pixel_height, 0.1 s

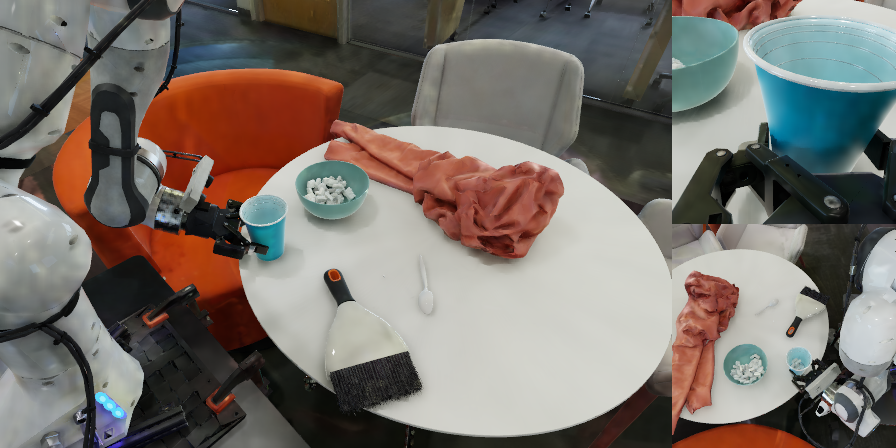R -144 658 690, 94 34 -2, -2 0 -100, 74. Camera 701, 0 67 74, 100 1 0

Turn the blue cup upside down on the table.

R268237041500500501493
